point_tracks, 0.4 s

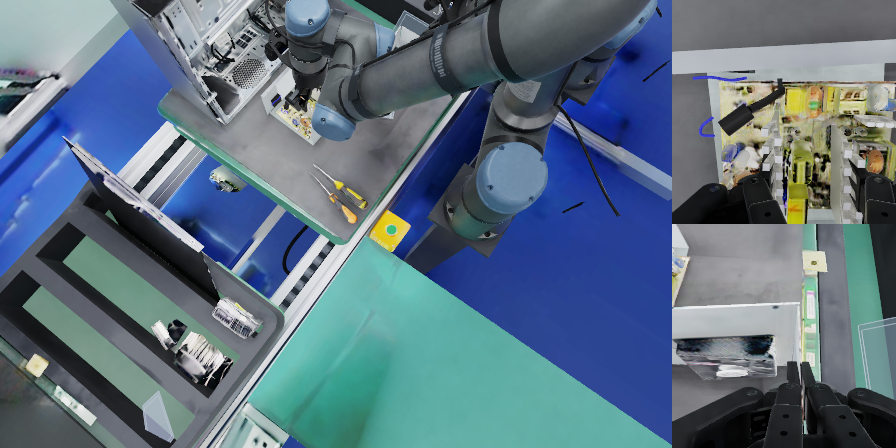R 183 -411 957, -45 -12 88, 58 -80 19, 3. L -60 -298 1011, -4 20 98, 65 -74 17, 49. Camera 1044, -1 -24 -97
0: (454.0, 27.1, 0.851)
1: (414.2, 46.3, 0.955)
2: (419.6, 39.1, 0.959)
10: (309.7, 72.1, 0.893)
11: (320.2, 89.7, 1.017)
12: (301.3, 109.6, 1.005)

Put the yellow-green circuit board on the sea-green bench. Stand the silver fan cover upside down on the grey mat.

0: (445.9, 7.0, 0.819)
1: (416.4, 39.9, 0.934)
2: (421.5, 33.6, 0.937)
10: (287.4, 89.5, 0.852)
11: (295.0, 111.6, 0.972)
12: (287.1, 120.7, 0.967)
